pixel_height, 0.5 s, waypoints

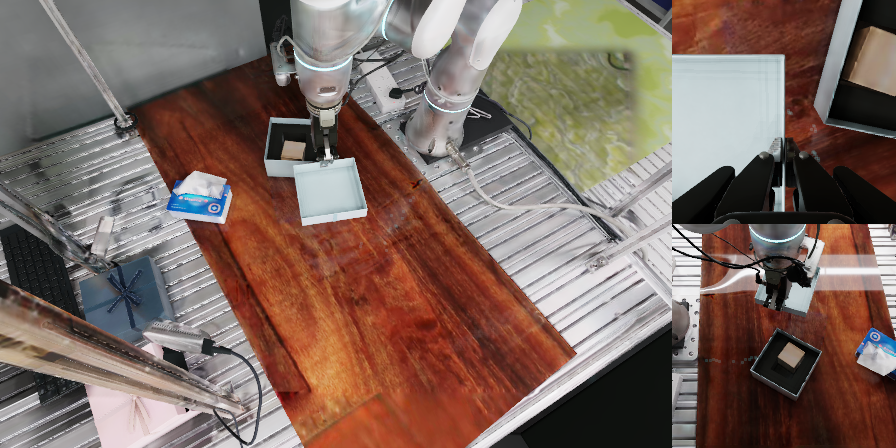R -9 758 557, 0 100 0, -18 0 98, 2. Camera 893, 2 89 46, 100 -3 0

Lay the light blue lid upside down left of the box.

R340194083500500500501
